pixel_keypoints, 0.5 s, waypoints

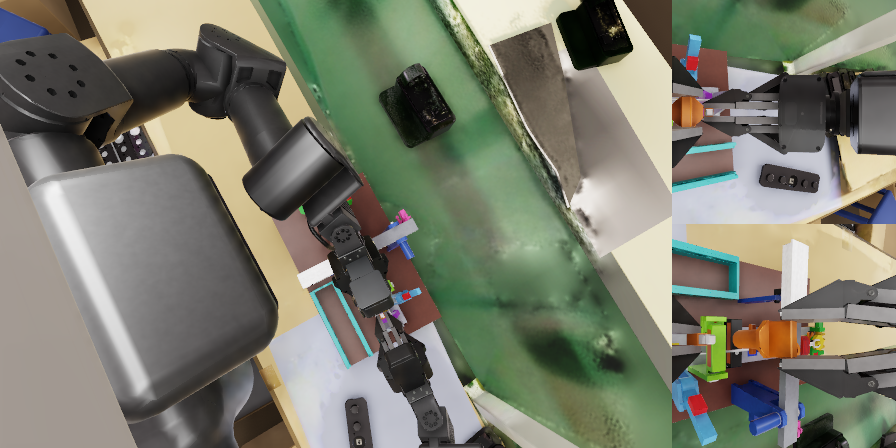R 95 189 768, -26 -59 77, 90 -43 -1, 9. L 66 129 699, 33 68 66, -90 43 1, 23. Camera 973, 0 -18 -98

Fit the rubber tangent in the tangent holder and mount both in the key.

R572719503541642504551636505 L516546500529616500546604500
